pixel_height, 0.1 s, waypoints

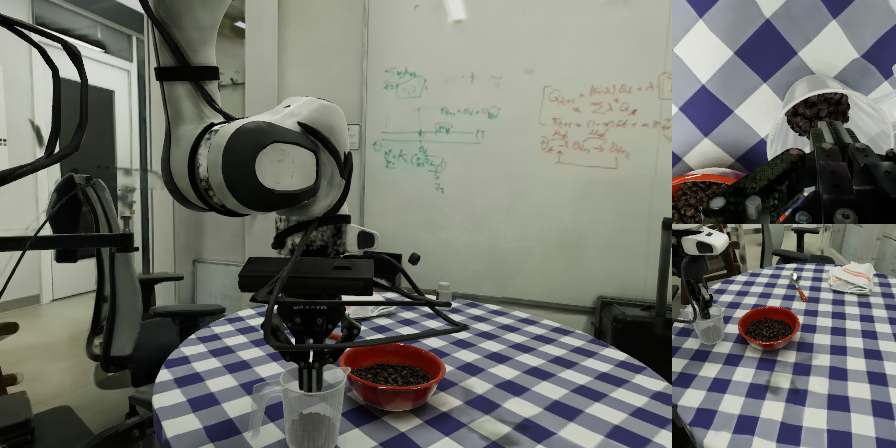R -28 246 477, 0 100 1, -99 0 11, 5. Camera 323, 0 9 100, 100 -2 0

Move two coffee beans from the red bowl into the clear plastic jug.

R312398059499500500495
